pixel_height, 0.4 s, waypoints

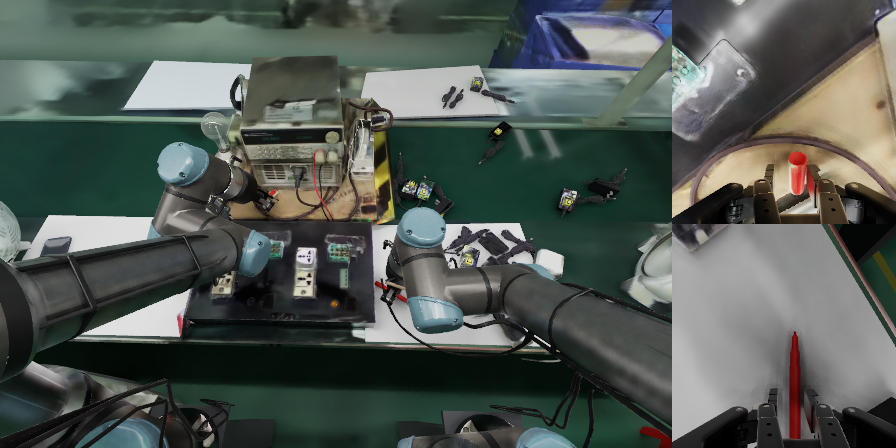R 144 739 260, 0 100 0, -56 0 -83, 29. L -180 654 486, 28 87 41, -76 -7 65, 35. Camera 755, 0 85 53, 100 0 0

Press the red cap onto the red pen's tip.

R394290015500500500499 L269198102500502500499
